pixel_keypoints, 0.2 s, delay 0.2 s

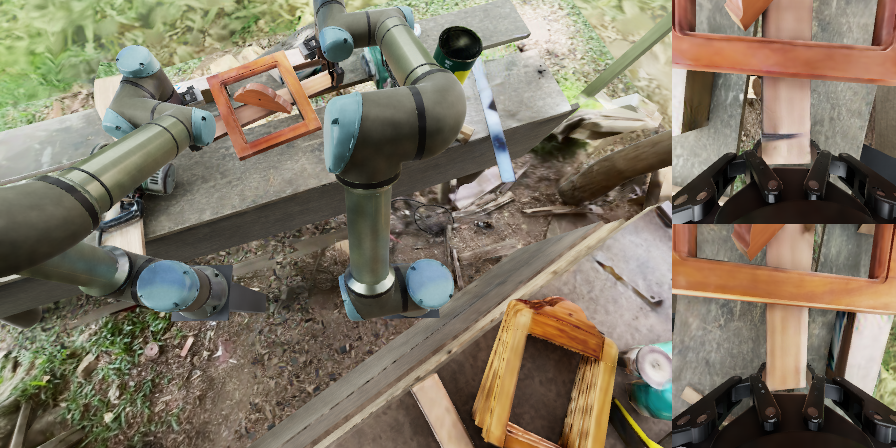R -20 -469 1051, -1 27 96, -47 -85 24, 63. L -432 -258 990, -1 28 96, 47 85 -24, 74. Camera 984, 1 -28 -96

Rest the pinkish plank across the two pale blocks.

R493233507496285511490271502 L340326509362373513355352503
